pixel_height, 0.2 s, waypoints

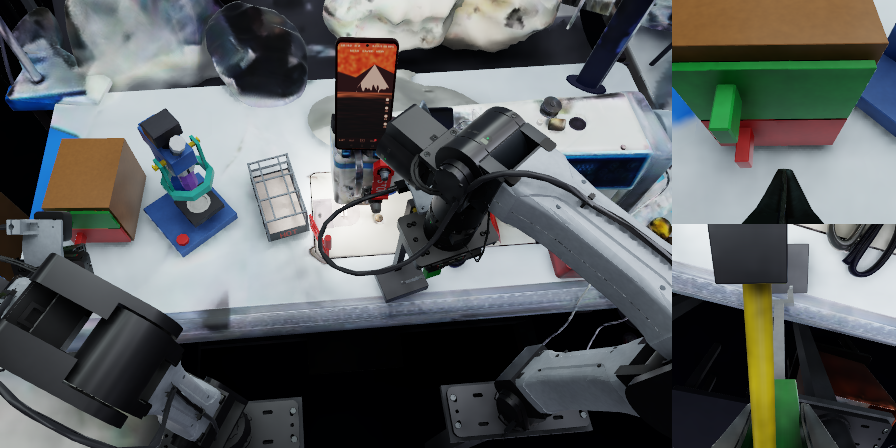R 128 619 283, -1 100 5, 94 -1 34, 22. L -402 739 349, -1 58 82, 100 0 1, 0. Camera 826, 0 88 47, 100 0 0

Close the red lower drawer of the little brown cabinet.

R433256207502500502478 L079251087500500500500
